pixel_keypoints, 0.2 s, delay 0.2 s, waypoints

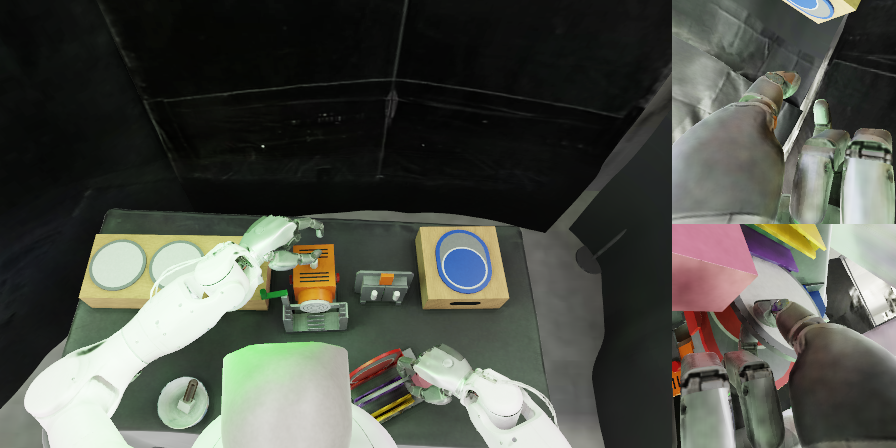R 150 344 1069, -49 41 77, 32 91 -28, 3, tips -41 -89 192, -41 -99 192, -26 -78 97, -6 -80 91, 13 -87 80. L -37 41 1024, 76 19 63, 5 -97 22, 26, tips -45 79 194, -44 113 194, -25 78 97, -4 81 92, 15 85 82. Camera 1220, 2 -48 -88

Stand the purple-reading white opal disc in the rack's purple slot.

R602717502566726501569737503t500501500i500500500 L435514501483511501482547500t500500500i500500500
